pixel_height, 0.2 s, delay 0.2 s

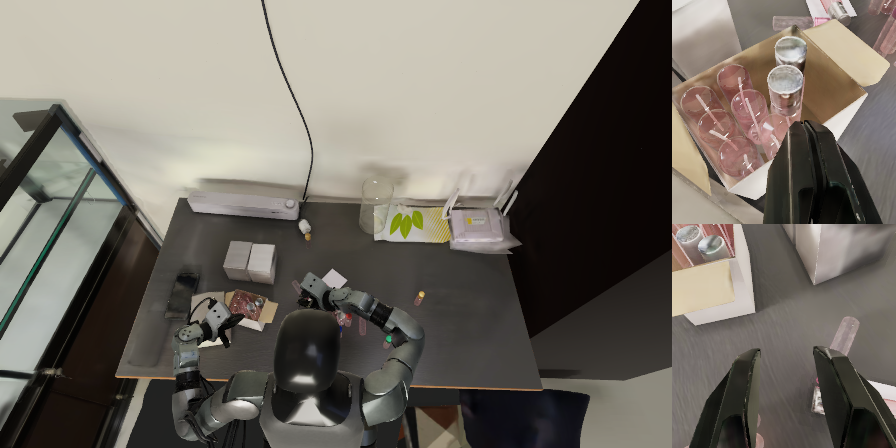R -89 995 413, -75 59 30, 43 10 90, 28. L -265 1013 358, 66 52 54, 62 2 -79, 0. Camera 1103, 1 83 56, 100 -1 0

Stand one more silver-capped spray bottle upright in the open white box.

R321314110511485499499 L241319085497499500500
